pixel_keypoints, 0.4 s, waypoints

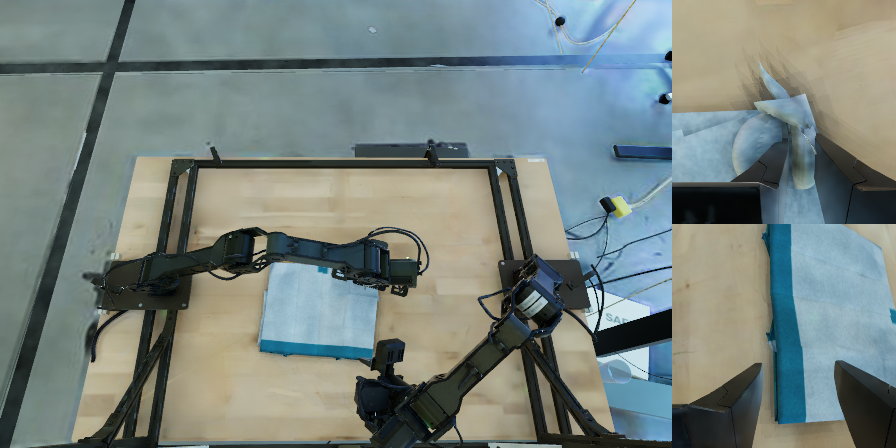R 61 317 904, -56 -16 81, 14 -99 -9, 38. L 94 140 1069, 14 19 97, 96 24 -18, 12. Camera 1049, 1 -41 -91

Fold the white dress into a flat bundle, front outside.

R565757500526737500529695500 L526556449534571453526568452
